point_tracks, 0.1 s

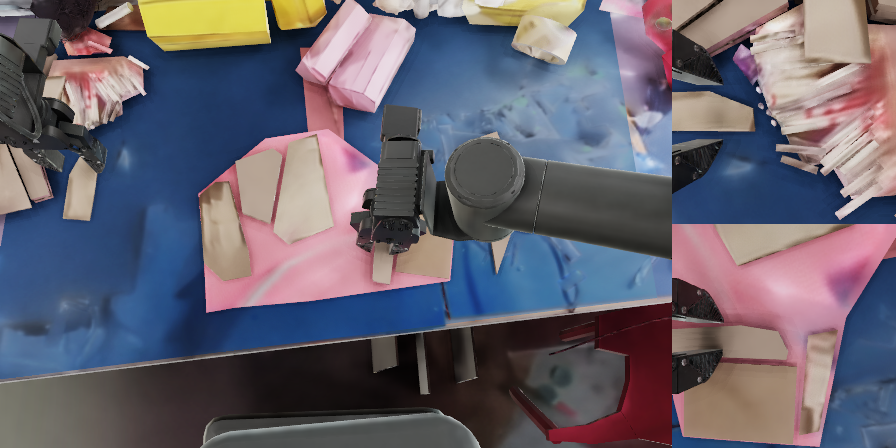R 73 29 860, -2 29 96, 99 12 -2, 27. L -392 -93 889, -1 29 96, 100 3 0, 54. Camera 854, 1 -29 -96
0: (394.6, 219.2, 0.745)
1: (369.4, 241.7, 0.860)
2: (401.2, 245.6, 0.860)
10: (42.1, 127.6, 0.775)
11: (103.4, 163.9, 0.889)
12: (54.6, 162.3, 0.889)

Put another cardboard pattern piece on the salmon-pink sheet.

0: (394.4, 220.0, 0.748)
1: (373.0, 242.7, 0.863)
2: (397.5, 245.7, 0.863)
10: (44.4, 131.8, 0.783)
11: (104.7, 167.3, 0.898)
12: (56.4, 166.0, 0.897)
